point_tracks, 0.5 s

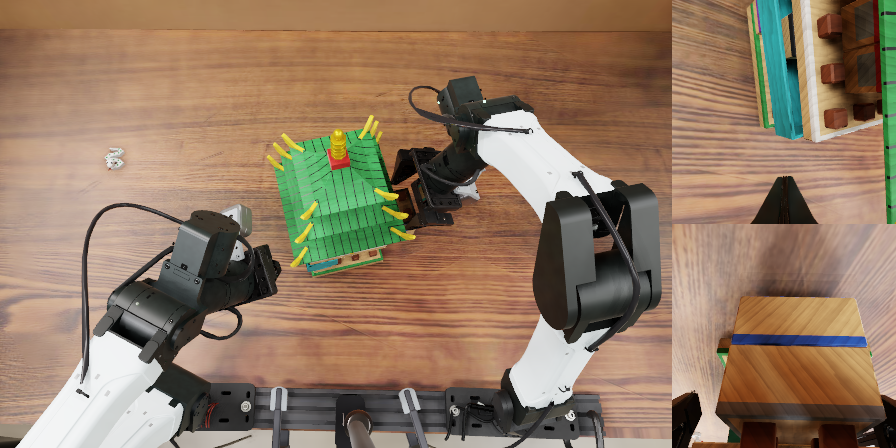R 115 -35 824, -48 41 78, 23 91 -34, 81. L -92 65 727, 46 -11 88, 83 -29 -47, 0. Camera 837, -1 -36 -93
0: (451.8, 167.6, 0.731)
1: (396.5, 176.5, 0.841)
2: (413.0, 230.5, 0.807)
10: (220.2, 285.9, 0.621)
11: (279.3, 266.5, 0.723)
12: (268.9, 269.9, 0.732)

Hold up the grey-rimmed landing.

0: (450.2, 172.0, 0.736)
1: (395.2, 181.7, 0.847)
2: (412.1, 235.7, 0.810)
10: (220.2, 286.2, 0.621)
11: (279.3, 266.6, 0.723)
12: (268.9, 270.0, 0.732)
